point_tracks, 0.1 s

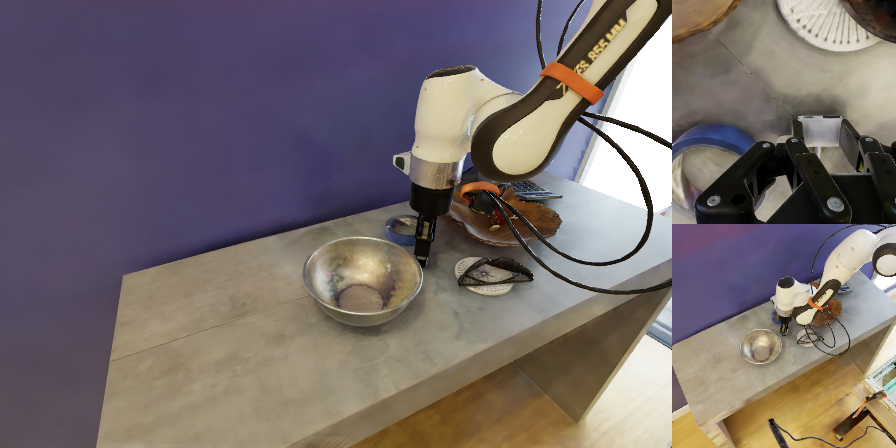R 174 65 662, 2 84 53, -32 51 -80, 37. Camera 425, -2 -85 -53
0: (429.8, 203.9, 0.598)
1: (423.3, 247.8, 0.685)
2: (420.3, 264.4, 0.639)

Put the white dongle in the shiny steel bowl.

0: (442.3, 174.1, 0.564)
1: (433.3, 229.2, 0.636)
2: (432.5, 234.8, 0.620)
